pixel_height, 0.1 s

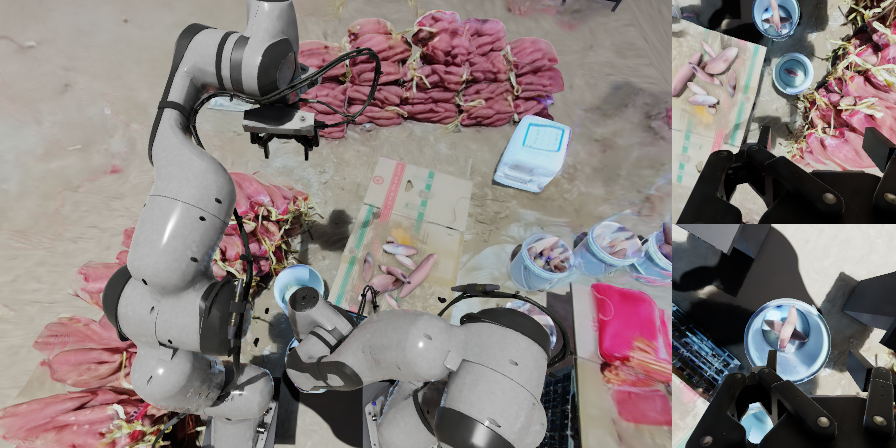R -34 1098 238, 6 99 -14, -90 -1 -45, 74. L -102 629 584, 0 100 -8, -100 0 4, 89. Camera 1547, 2 84 54, 100 -2 0

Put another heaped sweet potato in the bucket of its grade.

R318350515502501499501 L287158918500500500500
